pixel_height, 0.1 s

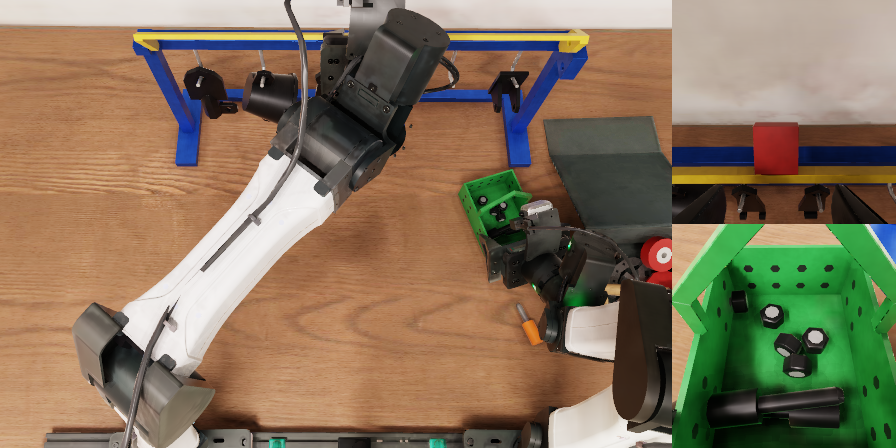R 287 865 294, -25 57 78, 95 0 30, 88. L 37 537 419, 0 43 90, 100 0 0, 50. Camera 898, 0 94 34, 100 0 0

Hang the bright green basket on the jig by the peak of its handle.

R516227060500500500460 L366038364501500500501
